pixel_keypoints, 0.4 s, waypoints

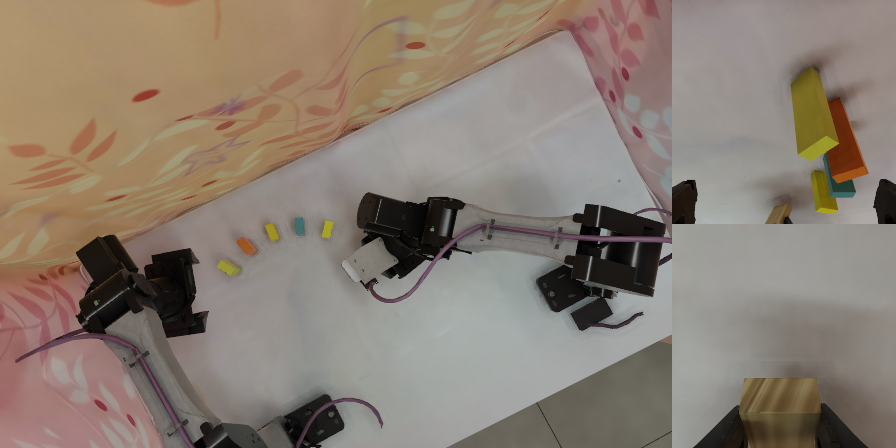R 67 64 1169, -39 37 84, -60 -80 7, 29. L -225 104 1073, 29 -3 96, -18 -98 2, 78. Camera 1227, 0 -6 -100

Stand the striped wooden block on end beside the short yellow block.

R579518496529558482523528480 L324612502356561507354655502
